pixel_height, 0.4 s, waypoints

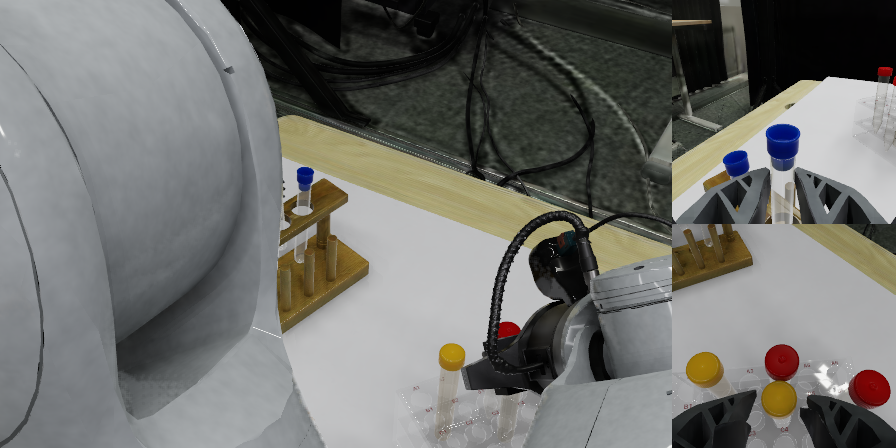R 147 631 513, -16 77 62, 96 -1 27, 32. L -61 625 709, 97 23 0, -1 3 -100, 12. Camera 752, 0 69 73, 100 0 0

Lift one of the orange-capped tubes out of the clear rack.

R519360114500500500482 L271215097499500501488
